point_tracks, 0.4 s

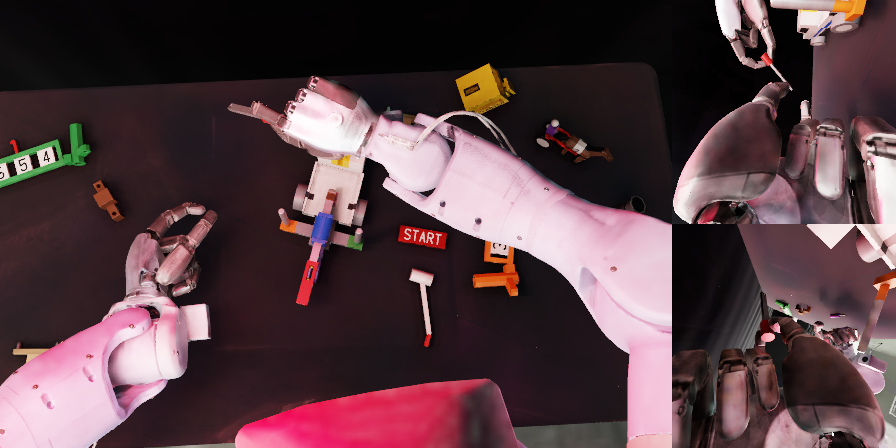R -92 -150 823, -65 -28 71, 49 56 66, 15, tips -48 -77 197, -45 -100 197, -28 -75 101, -8 -76 93, 11 -84 84. L -189 -13 851, 71 -64 31, -55 -22 81, 31, tips -49 75 196, -47 115 195, -28 79 97, -7 80 91, 12 87 82. Camera 946, 0 -20 -98
0: (324.3, 131.3, 0.738)
1: (263.1, 108.6, 0.812)
2: (277.4, 125.9, 0.835)
3: (-0.048, -0.077, 0.197)
4: (-0.045, -0.100, 0.197)
5: (-0.028, -0.075, 0.101)
6: (-0.008, -0.076, 0.093)
7: (0.011, -0.084, 0.084)
10: (138.5, 269.4, 0.814)
11: (199.2, 211.4, 0.872)
12: (212.1, 218.6, 0.830)
13: (-0.049, 0.075, 0.196)
14: (-0.047, 0.115, 0.195)
15: (-0.028, 0.079, 0.097)
16: (-0.007, 0.080, 0.091)
17: (0.012, 0.087, 0.082)

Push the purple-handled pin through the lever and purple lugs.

0: (324.2, 131.3, 0.738)
1: (266.3, 112.5, 0.817)
2: (274.4, 122.2, 0.830)
4: (-0.045, -0.100, 0.196)
10: (124.0, 271.9, 0.812)
11: (187.4, 215.9, 0.874)
12: (205.1, 231.6, 0.838)
13: (-0.049, 0.076, 0.196)
15: (-0.028, 0.079, 0.096)
